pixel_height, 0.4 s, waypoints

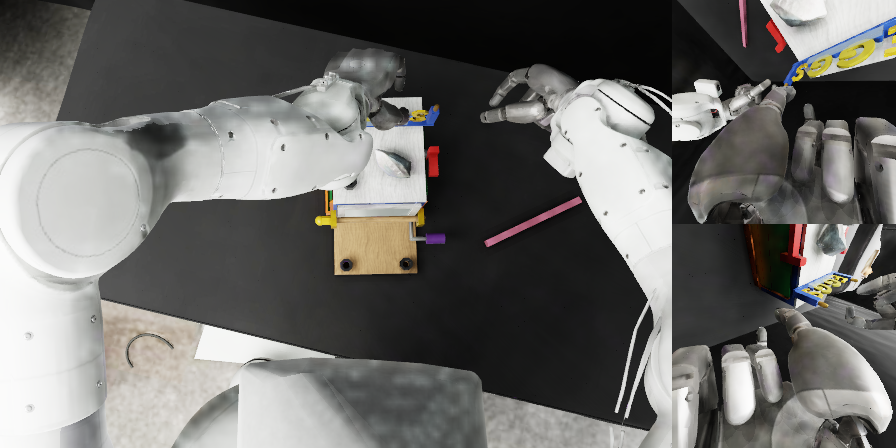R 247 842 312, -58 82 -6, -52 -42 -74, 28, tips -46 -77 197, -43 -112 197, -24 -78 96, -5 -82 91, 16 -87 80. L 94 771 302, 41 91 4, -14 2 99, 27, tips -45 77 196, -44 111 196, -25 77 99, -5 79 94, 14 83 85. Camera 1012, 0 99 15, 100 0 0

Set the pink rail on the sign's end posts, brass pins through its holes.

R492110170500500500503t500499500i500500500r500500500 L401096249500500500503
